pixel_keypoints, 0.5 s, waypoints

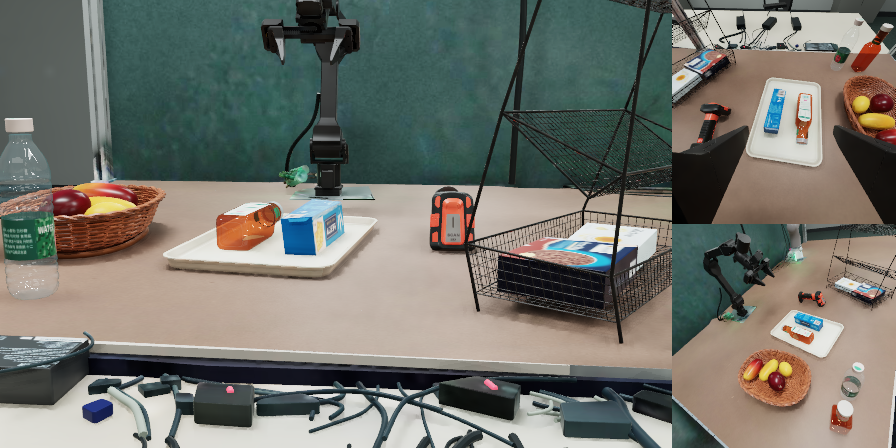R -53 -306 1305, -8 79 -61, -100 -3 9, 86. Camera 270, 0 -98 -20

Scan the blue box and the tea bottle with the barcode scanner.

R546266434575346446516347447
